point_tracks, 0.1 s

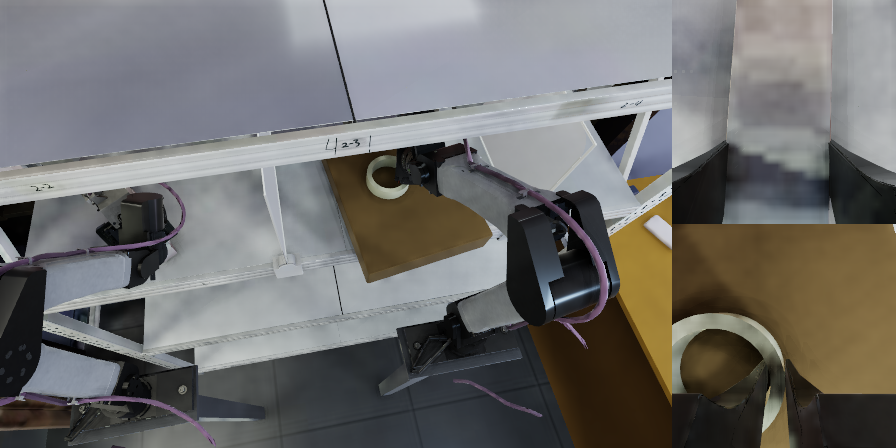R 157 -114 859, 3 -26 96, 100 3 -2, 13. L -420 23 862, -56 -29 78, 74 -60 31, 63. Camera 808, 0 -44 -90
0: (417.1, 180.1, 0.743)
1: (400.2, 171.4, 0.860)
2: (415.5, 171.8, 0.859)
10: (154.9, 253.5, 0.769)
11: (160.3, 223.0, 0.875)
12: (126.7, 246.1, 0.849)

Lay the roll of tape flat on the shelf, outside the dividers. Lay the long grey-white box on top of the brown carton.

0: (418.5, 182.0, 0.746)
1: (404.3, 173.5, 0.862)
2: (413.5, 173.8, 0.861)
10: (155.6, 254.2, 0.768)
11: (154.1, 229.5, 0.869)
12: (137.1, 241.0, 0.856)
